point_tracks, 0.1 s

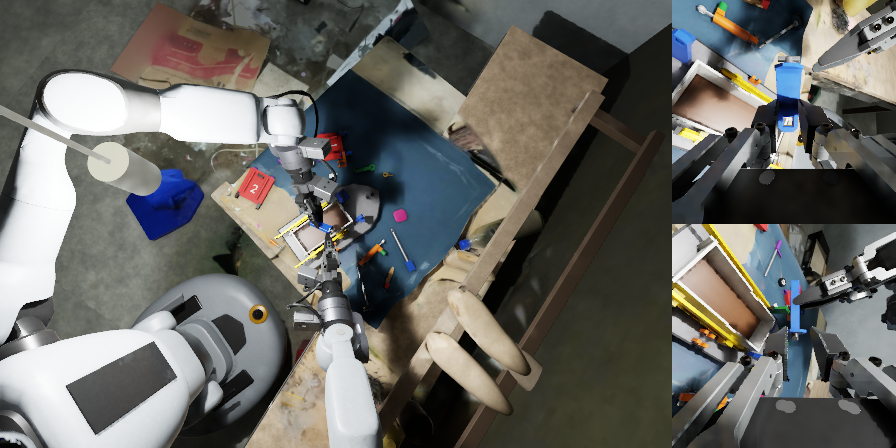R -23 40 898, -9 -75 65, 12 -66 -74, 24. L -46 -3 924, 23 76 61, -41 65 -64, 20. Camera 1087, 0 -13 -99
0: (330.9, 278.7, 0.819)
1: (326.3, 244.4, 0.914)
2: (327.9, 233.9, 0.882)
10: (306.2, 186.1, 0.851)
11: (315.5, 227.9, 0.911)
12: (322.2, 218.3, 0.937)

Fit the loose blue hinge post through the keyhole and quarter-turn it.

0: (330.0, 276.7, 0.823)
1: (325.2, 242.7, 0.918)
2: (326.8, 232.4, 0.886)
10: (306.8, 186.0, 0.849)
11: (317.8, 225.4, 0.916)
12: (321.1, 220.6, 0.929)
